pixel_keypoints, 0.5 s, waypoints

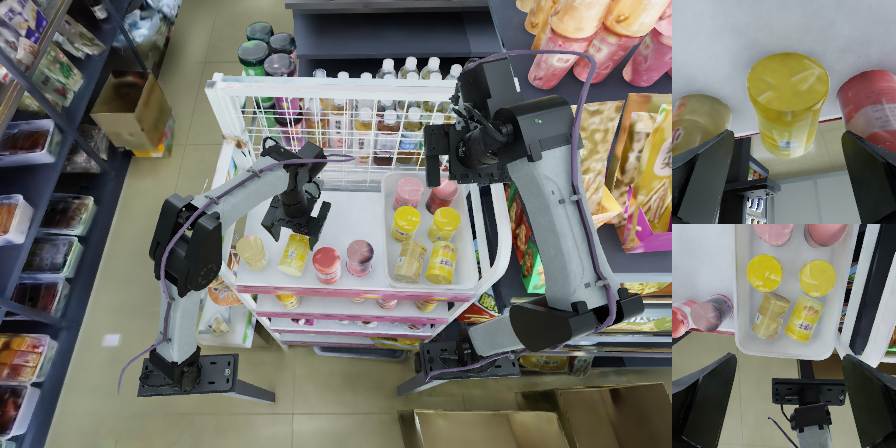R 219 -81 684, -2 -1 100, 100 -5 2, 87. L -99 39 906, 5 51 86, 95 25 -20, 87. Camera 896, -1 -46 -89

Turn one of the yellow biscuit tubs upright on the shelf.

L456493543484536540444520540
